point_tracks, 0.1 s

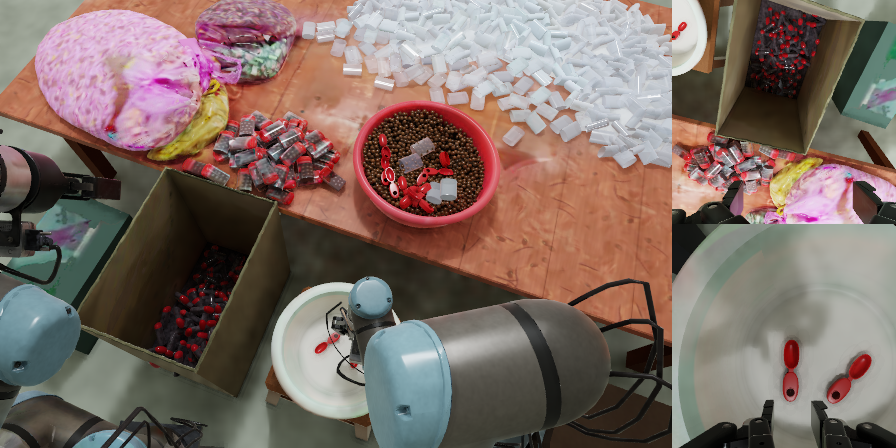R 57 264 1096, -2 44 90, -98 -17 7, 34. L -370 -52 692, 2 -1 100, -100 -7 1, 88. Camera 1014, 2 -44 -90
0: (363.9, 323.8, 0.988)
1: (371.6, 338.6, 1.094)
2: (348.9, 334.2, 1.098)
10: (32.6, 182.9, 0.572)
11: (50.6, 186.9, 0.693)
12: (122.3, 191.6, 0.691)

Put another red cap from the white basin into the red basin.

0: (363.4, 325.4, 0.999)
1: (371.0, 340.0, 1.105)
2: (348.6, 335.6, 1.108)
10: (32.6, 182.9, 0.572)
11: (50.6, 186.9, 0.693)
12: (122.3, 191.5, 0.691)
